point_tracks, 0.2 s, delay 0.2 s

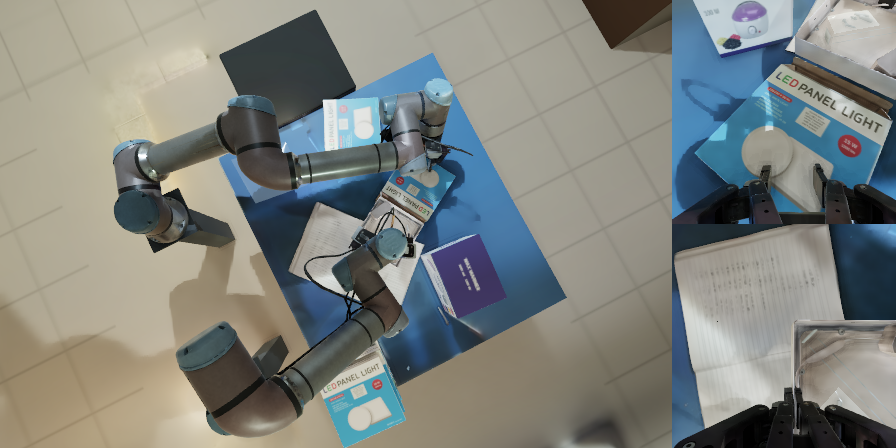R 121 91 1333, -4 15 99, 54 -83 15, 3. L 277 -183 1394, 1 55 84, -100 3 0, 45. Camera 1420, 0 -10 -100
0: (380.5, 250.0, 1.214)
1: (373.0, 256.7, 1.331)
2: (377.0, 250.3, 1.335)
10: (427.6, 141.2, 1.293)
11: (411.4, 167.8, 1.393)
12: (431.6, 167.3, 1.394)

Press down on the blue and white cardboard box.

0: (380.5, 250.0, 1.214)
1: (373.3, 256.2, 1.331)
2: (376.7, 250.8, 1.334)
10: (428.5, 140.7, 1.287)
11: (412.4, 167.4, 1.388)
12: (432.5, 166.8, 1.388)
